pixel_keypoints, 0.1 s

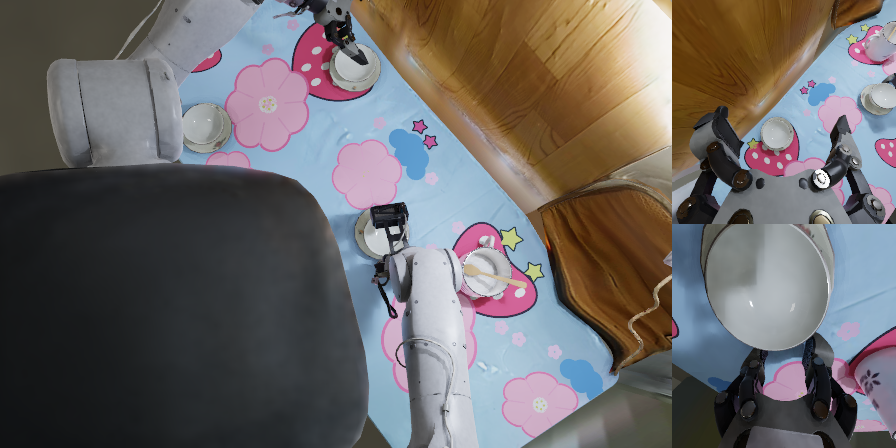R 123 79 1020, -7 -1 100, 98 -16 7, 51. L 67 -346 875, 79 23 57, -17 97 -16, 121. Camera 1034, 0 -17 -99

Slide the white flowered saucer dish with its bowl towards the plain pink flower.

R568533507540532506569524506
